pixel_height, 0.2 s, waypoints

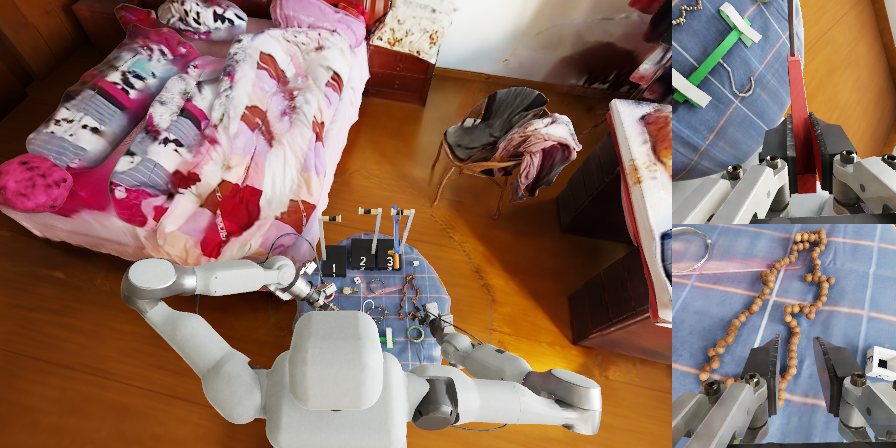R 318 1381 475, -16 71 69, 97 0 23, 25. L 4 1171 351, 62 71 -33, 51 -69 -52, 10. Camera 1442, -1 84 54, 100 1 0

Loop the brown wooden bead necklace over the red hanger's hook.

R420307061501500500501 L342322272502500499490
